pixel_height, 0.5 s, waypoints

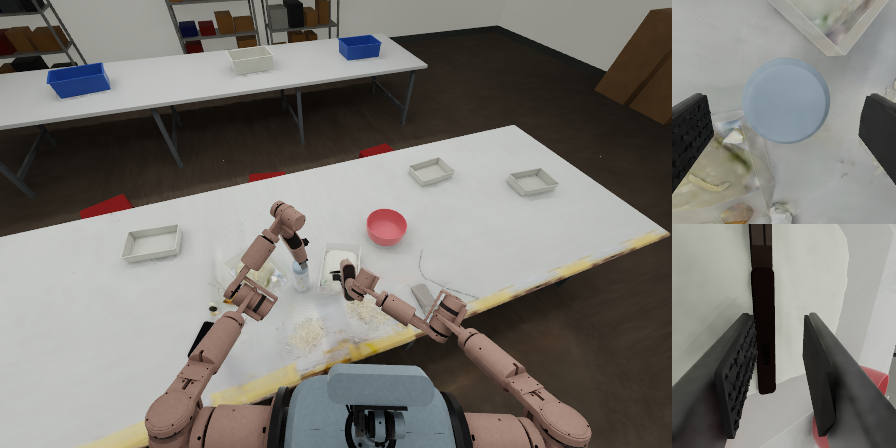R 53 1128 682, -10 69 71, -10 -72 69, 24. L -136 984 649, 11 99 8, 55 0 -84, 82. Camera 1206, 1 76 65, 100 -2 0

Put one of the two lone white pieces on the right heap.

R344266119499501500510 L299259222500500500501
